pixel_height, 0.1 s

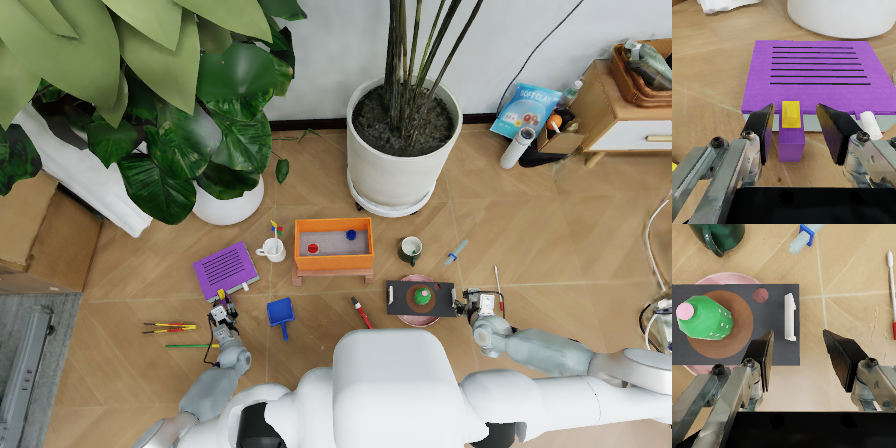R 424 1317 295, 2 86 50, 100 0 -5, 44. L -462 1382 320, -40 47 79, 89 -1 45, 37. Camera 1506, -2 91 41, 100 2 0

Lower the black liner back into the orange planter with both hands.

R462301190500500500501 L223296147497498496507
